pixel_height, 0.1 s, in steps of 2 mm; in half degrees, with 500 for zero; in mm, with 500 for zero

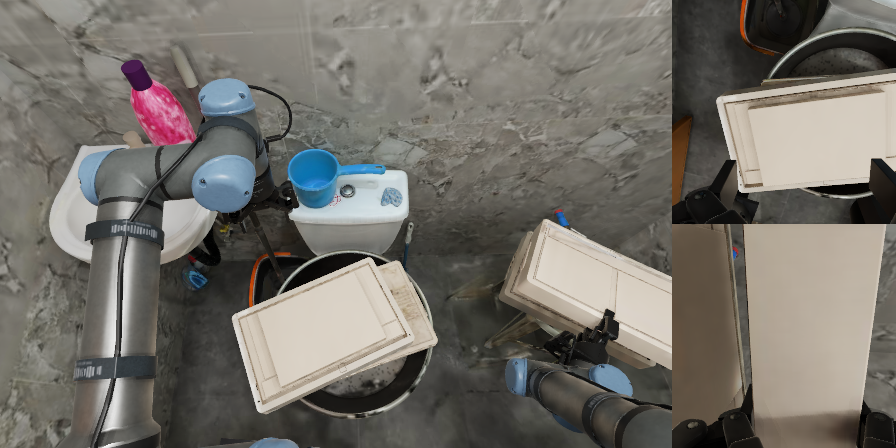R 681 983 239, 60 18 78, 12 -98 14, 58. L -173 656 363, 0 99 -13, 96 4 27, 88. Camera 1649, -3 87 48, 100 4 0

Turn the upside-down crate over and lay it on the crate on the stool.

R592322312512500490461 L267225496500500500500
